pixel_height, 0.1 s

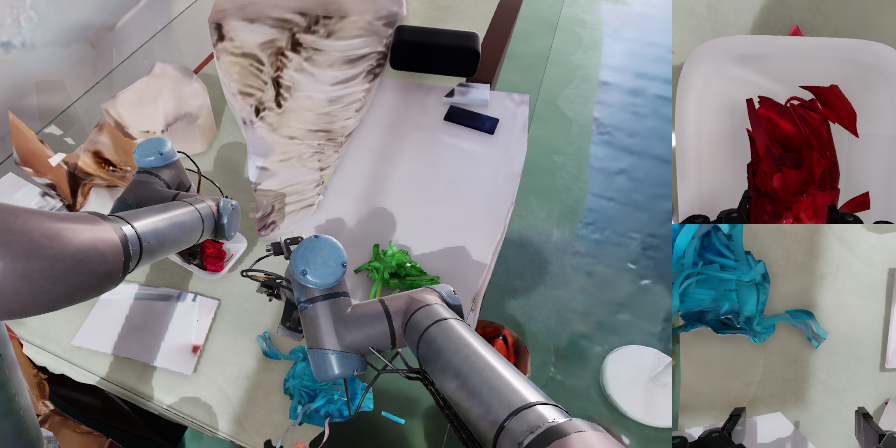R -81 833 449, -19 94 30, -94 -26 22, 87. L -296 932 629, 15 98 -9, 52 0 86, 56. Camera 953, 0 79 61, 100 0 0

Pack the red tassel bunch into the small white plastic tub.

R294303119500500500501 L209252031499500501516
